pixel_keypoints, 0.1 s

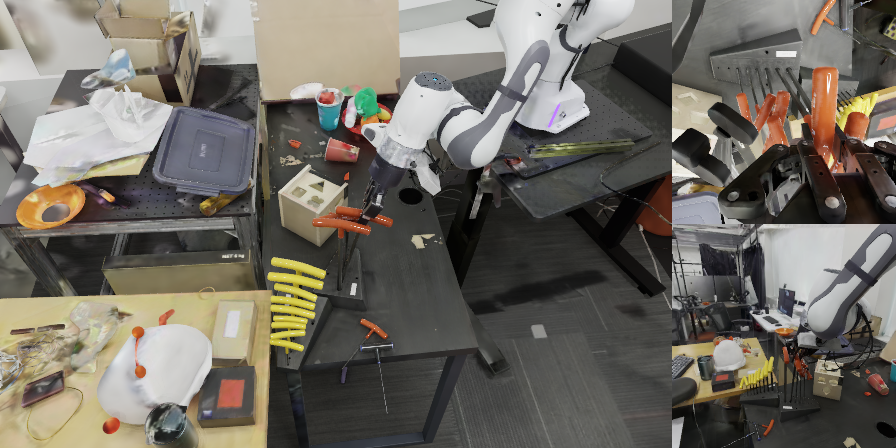R 62 -16 1166, -35 73 59, -9 60 -80, 20. Camera 1167, 0 -65 -76

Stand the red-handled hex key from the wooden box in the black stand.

R544424498525483492525492506
